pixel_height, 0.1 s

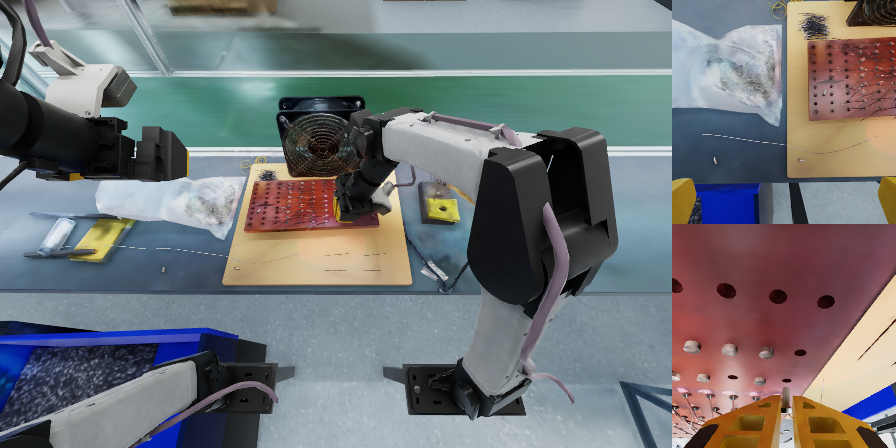R 6 477 297, -43 90 -12, 25 -1 -97, 4. L -272 247 234, 1 89 46, 100 -1 -1, 94. Camera 550, -1 87 50, 100 1 0

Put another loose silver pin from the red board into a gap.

R341217066497500499496 L141166303500500500500
